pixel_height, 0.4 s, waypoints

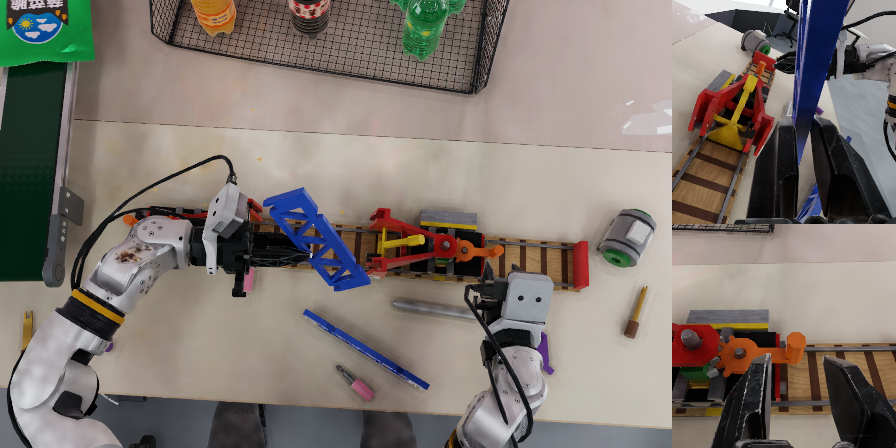R 216 766 146, 7 50 87, 100 2 -10, 29. L -41 699 156, 100 8 -2, 1 -43 -90, 8. Camera 850, 0 97 26, 100 0 0

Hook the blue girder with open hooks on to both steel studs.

R502269084500500500501 L304252151500501500492
